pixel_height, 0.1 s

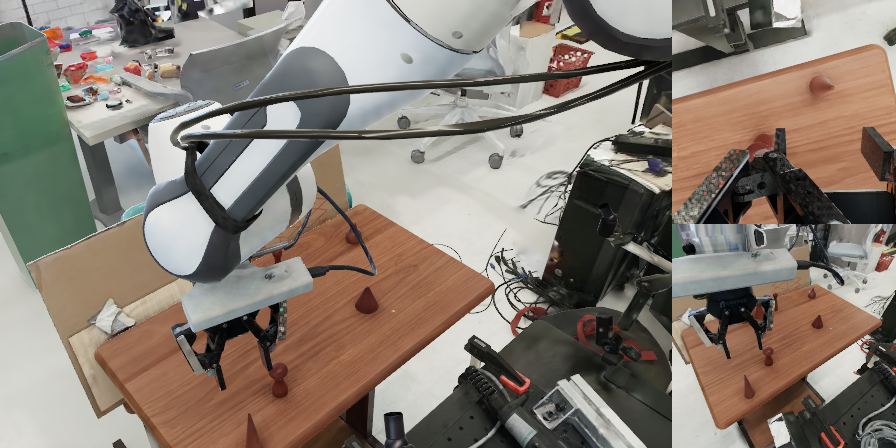R -118 604 488, 11 98 -18, -88 1 -48, 59. Camera 713, 0 60 80, 100 0 0

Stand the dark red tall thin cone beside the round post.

R247384109500493502499
